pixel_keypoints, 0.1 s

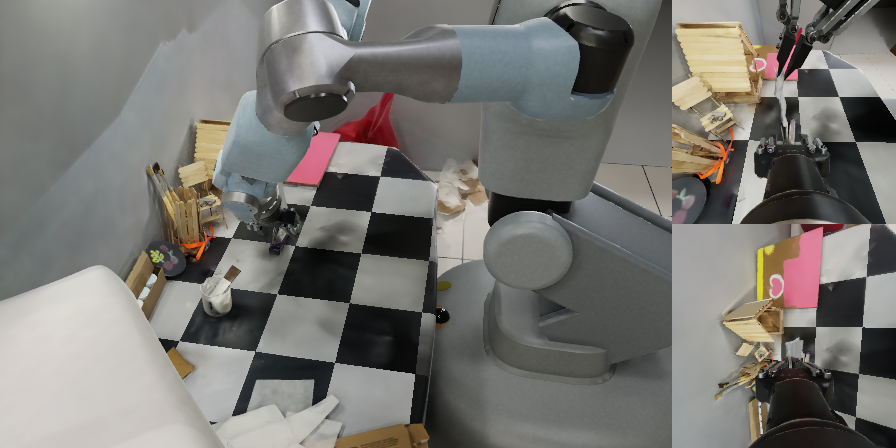R -111 -115 1309, -37 71 60, 91 40 9, 8. L -109 21 1337, 10 33 94, 98 10 -14, 52. Camera 817, 0 -81 -59

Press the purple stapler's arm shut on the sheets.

R467327513440398512451405512 L432481493
